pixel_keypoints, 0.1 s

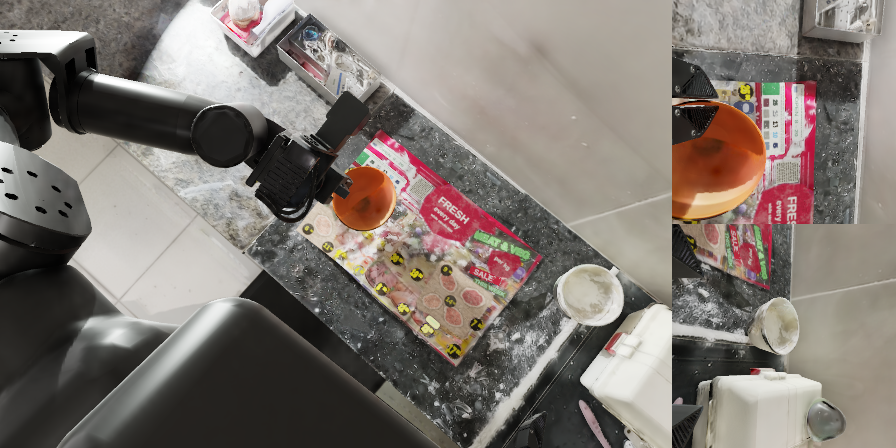R 377 323 712, 45 -59 67, 82 56 -6, 103. L 8 -82 821, 28 -5 96, 75 64 -18, 6. Camera 903, 0 -17 -99

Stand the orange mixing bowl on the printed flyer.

R725886500701766500765833500 L522458492542466494533456493
